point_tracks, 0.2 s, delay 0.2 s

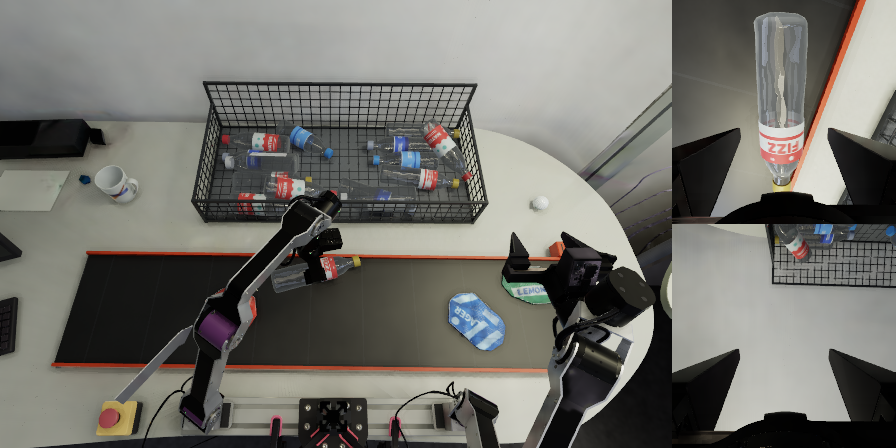R 361 25 684, 1 -69 73, -100 1 2, 88. L -65 94 969, -2 43 90, -26 -87 41, 80. Camera 1048, 1 -45 -90
0: (568.7, 293.4, 0.596)
1: (570.3, 237.9, 0.683)
2: (508.8, 238.4, 0.685)
10: (307.7, 243.1, 0.860)
11: (305.5, 243.5, 0.989)
12: (314.8, 279.8, 0.949)

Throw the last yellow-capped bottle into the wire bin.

0: (568.9, 295.3, 0.597)
1: (569.7, 239.9, 0.684)
2: (508.6, 239.7, 0.684)
10: (308.3, 243.9, 0.868)
11: (305.8, 245.4, 0.996)
12: (315.3, 281.1, 0.954)
